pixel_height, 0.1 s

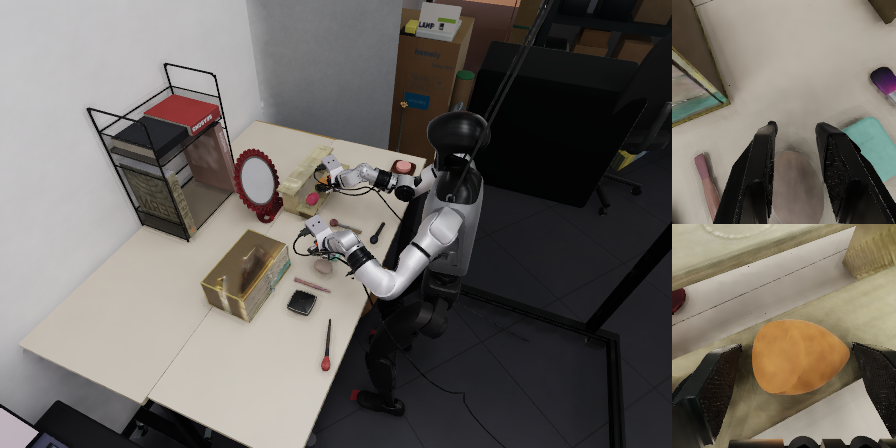R -37 908 1098, -50 61 61, 78 0 63, 73. L -66 909 793, -46 72 53, 75 -1 66, 26. Camera 974, 0 71 70, 100 0 0

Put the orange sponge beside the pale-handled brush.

R326184066500500500501 L314249066500500500501
